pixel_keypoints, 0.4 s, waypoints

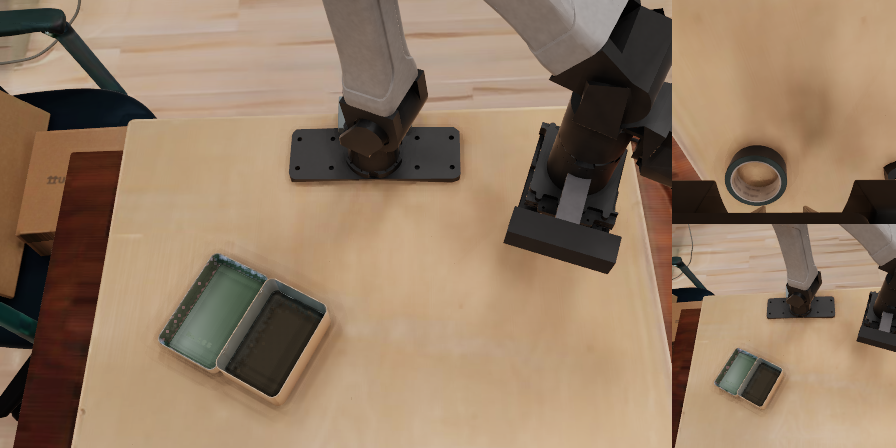R 245 -50 764, 7 43 90, -93 -29 21, 32. Camera 745, -9 -43 -90

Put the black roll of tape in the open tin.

R752369551748467545705449543
